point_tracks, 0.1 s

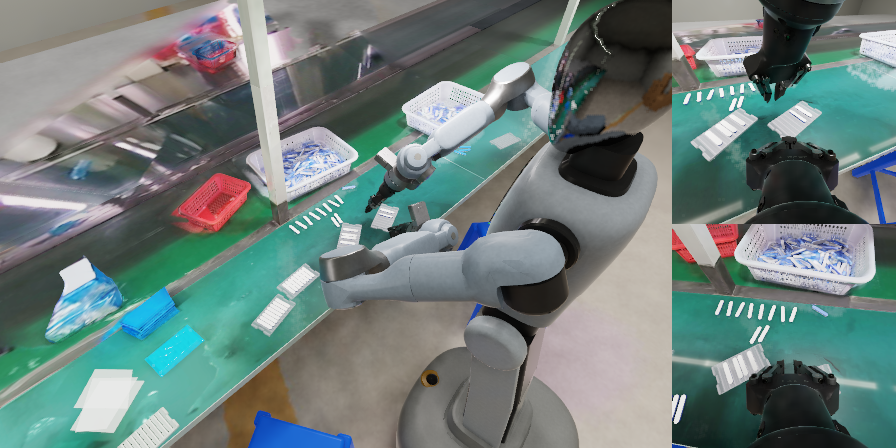R 108 -48 1401, -36 43 83, 62 -56 55, 17. L 173 17 1387, -31 -5 95, 91 -29 29, 0. Camera 1016, 0 -70 -72
0: (385.0, 191.8, 1.301)
1: (365.3, 212.6, 1.391)
2: (371.8, 206.6, 1.411)
10: (406.1, 231.7, 1.273)
11: (391.5, 228.2, 1.390)
12: (386.2, 230.0, 1.384)

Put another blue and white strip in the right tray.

0: (372.8, 193.9, 1.298)
1: (354.7, 213.2, 1.392)
2: (362.5, 207.8, 1.410)
10: (406.1, 231.8, 1.273)
11: (391.6, 228.3, 1.390)
12: (386.2, 230.1, 1.384)
